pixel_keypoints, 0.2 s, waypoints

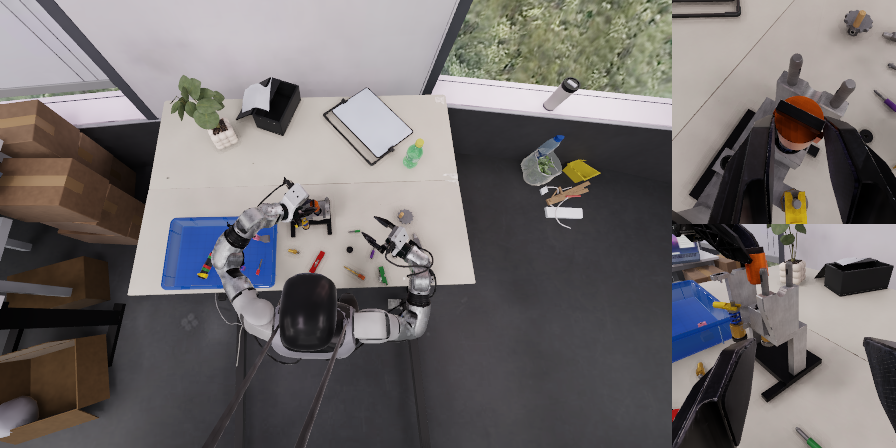R 107 8 898, -78 -58 24, 62 -74 25, 59. L -74 -57 900, 66 -18 73, 57 76 -32, 26. Camera 1053, 1 -30 -95

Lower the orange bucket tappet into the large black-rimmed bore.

R567539500526520499543488501 L450484511480483521475470514
